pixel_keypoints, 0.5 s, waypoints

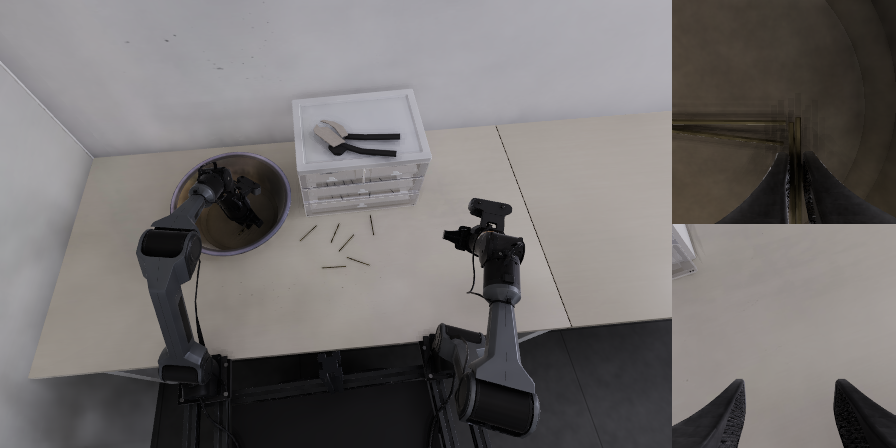R 329 36 865, 16 -5 99, 97 20 -15, 50. L -260 -2 1075, 14 48 86, 82 43 -37, 7. Camera 988, -2 -46 -89

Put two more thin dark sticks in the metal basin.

R650530500622517501655527499 L396462496415497499410493496
